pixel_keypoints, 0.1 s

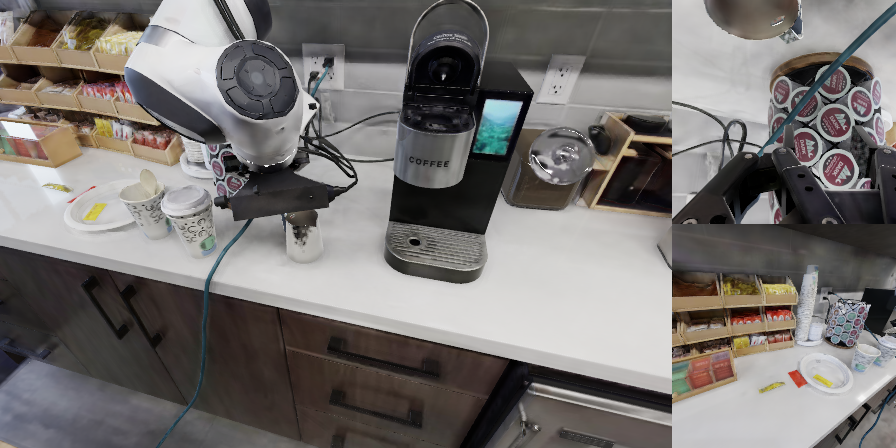R -127 -97 623, -17 9 98, -97 15 -18, 46. Camera 478, 0 -79 -61

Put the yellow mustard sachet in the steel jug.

R376348512406389508373393510
